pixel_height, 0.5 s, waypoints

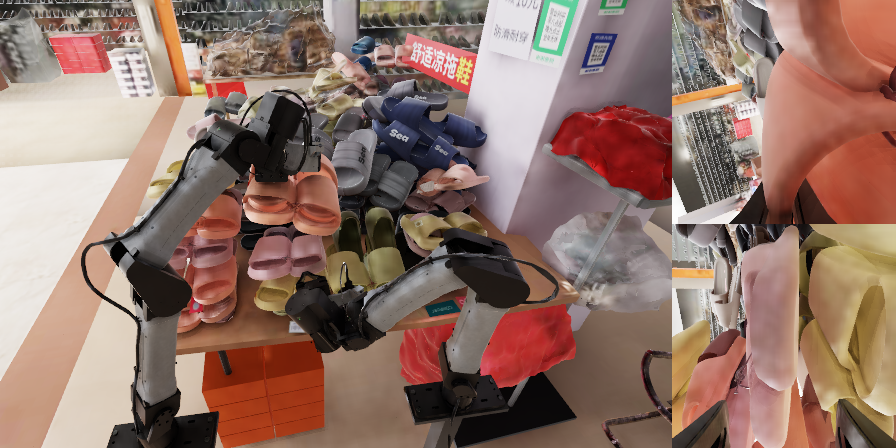R -64 594 583, -27 19 94, 12 98 -17, 54. L -138 326 713, -13 40 91, -2 91 -40, 10. Camera 711, 0 58 81, 100 0 0

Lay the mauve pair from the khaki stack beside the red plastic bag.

R303288109501501501499 L266145412509496488490
